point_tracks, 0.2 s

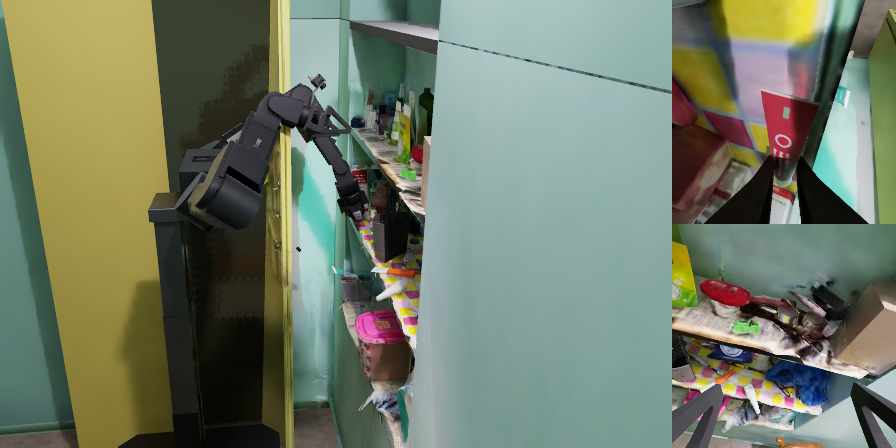R 12 -223 1484, 92 30 25, 24 7 -97, 99. L 81 -22 2220, 27 67 69, -94 35 2, 17. Camera 758, 0 -94 -34
0: (293.8, 113.1, 1.454)
1: (335.0, 132.4, 1.541)
2: (347.2, 128.6, 1.426)
10: (350.2, 194.3, 2.138)
11: (353.8, 219.8, 2.221)
12: (363.5, 216.2, 2.220)

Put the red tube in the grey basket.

10: (349.9, 194.4, 2.138)
11: (350.6, 221.0, 2.222)
12: (366.0, 215.3, 2.220)
